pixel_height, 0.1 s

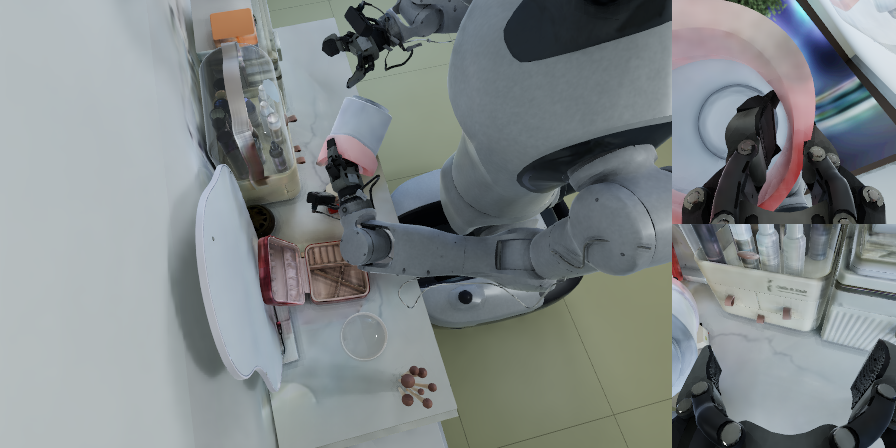R -7 773 672, -85 28 -46, -47 2 88, 121. L -4 777 465, -29 -10 95, -66 -70 -27, 10. Camera 961, 0 94 33, 100 0 0

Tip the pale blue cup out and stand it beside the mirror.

R333070188500499500500 L334146213472499515490
